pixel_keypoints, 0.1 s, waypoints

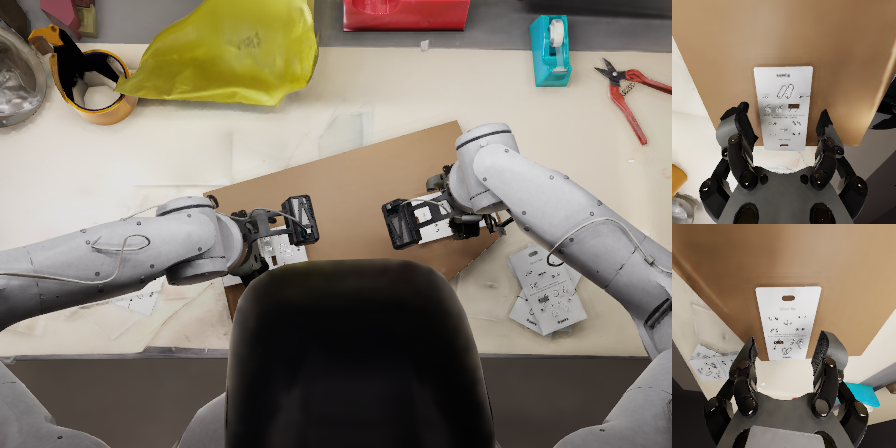R 176 -20 1287, -9 21 97, -28 -94 18, 79. L -108 45 1281, 31 9 95, 24 95 -17, 86. Camera 1316, 0 -19 -98

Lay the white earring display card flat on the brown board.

R639451483630528485610433485 L387531479431590481414486481
